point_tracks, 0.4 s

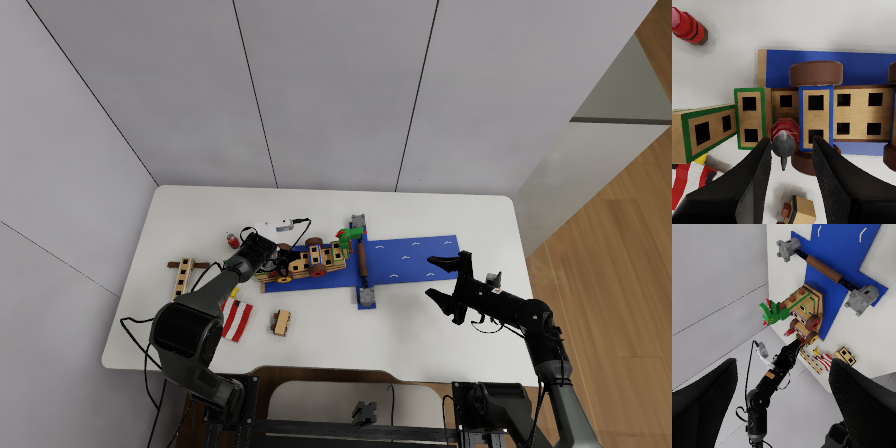R 215 116 854, -65 -26 72, 3 93 36, 74. L -175 107 1055, -4 24 97, 99 -13 7, 32. Camera 1089, 0 -48 -88
0: (483.4, 297.9, 0.768)
1: (434.6, 257.3, 0.837)
2: (432.0, 295.0, 0.871)
10: (265.9, 256.4, 0.938)
11: (281.6, 262.0, 1.056)
12: (262.4, 264.6, 1.053)

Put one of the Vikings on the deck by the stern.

0: (483.4, 297.8, 0.768)
1: (434.6, 257.2, 0.837)
2: (432.0, 295.1, 0.871)
10: (260.4, 250.6, 0.897)
11: (280.1, 254.9, 1.017)
12: (254.8, 259.5, 1.012)
